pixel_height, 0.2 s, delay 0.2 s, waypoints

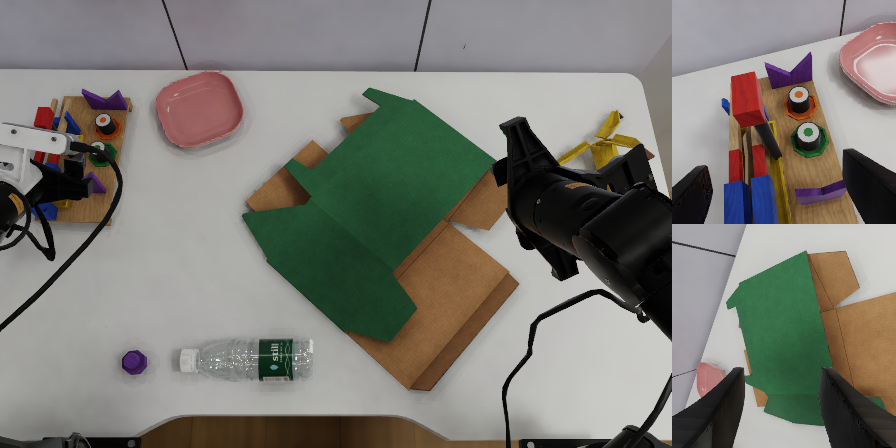R 193 574 287, -10 80 59, 41 57 -71, 46. L -387 730 409, 0 61 79, 99 12 -9, 84. Camera 856, 1 92 39, 100 -1 0

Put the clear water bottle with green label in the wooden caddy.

R512188282500501500499 L059174134493503513501
